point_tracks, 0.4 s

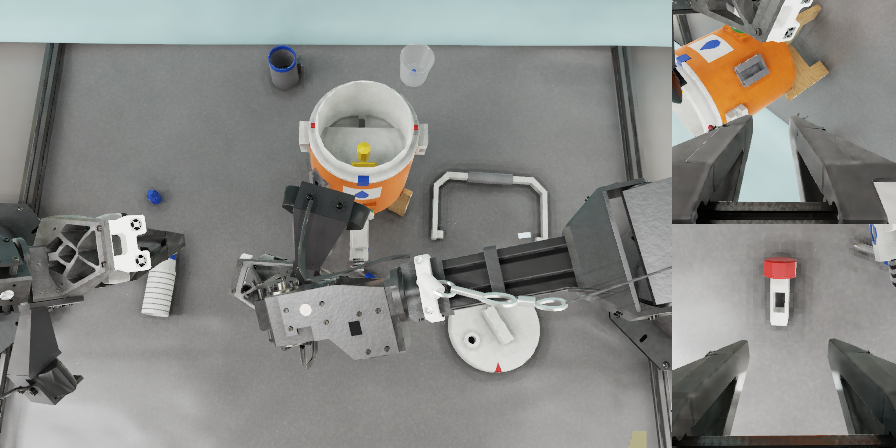R -35 74 731, 3 -4 100, 96 27 -2, 41. L -165 22 590, 70 -6 71, -69 16 70, 19. Camera 810, 0 -28 -96
0: (298.2, 300.7, 0.611)
1: (283.2, 277.6, 0.732)
2: (331.2, 291.2, 0.730)
10: (40.6, 258.4, 0.505)
11: (159.1, 248.6, 0.604)
12: (178.6, 243.3, 0.577)

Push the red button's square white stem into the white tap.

0: (278.2, 314.8, 0.638)
1: (274.7, 285.6, 0.759)
2: (320.3, 300.3, 0.754)
10: (48.5, 262.7, 0.515)
11: (161.6, 251.2, 0.615)
12: (181.5, 246.9, 0.589)
